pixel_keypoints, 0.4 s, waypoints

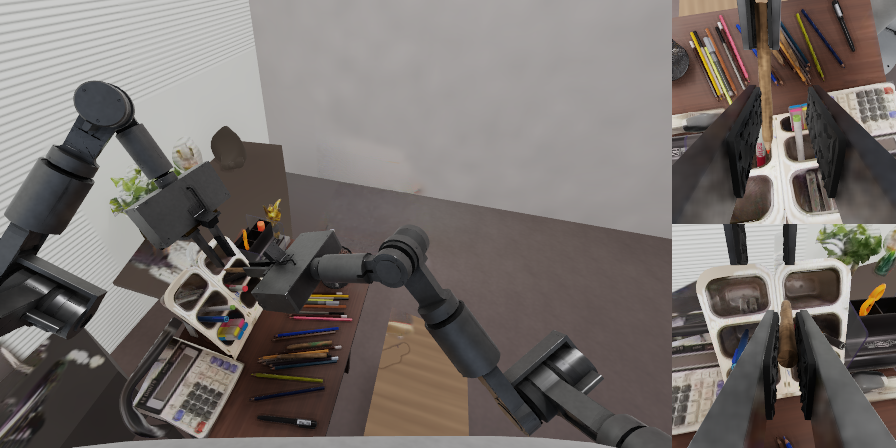R -170 92 655, -80 9 59, 44 -59 68, 8. L -229 66 649, 41 80 43, -44 59 -68, 24. Base. Camera 746, 0 -76 -65

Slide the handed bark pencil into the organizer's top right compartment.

R457544566414552563421543555 L322527400353618398373589410 B500500498
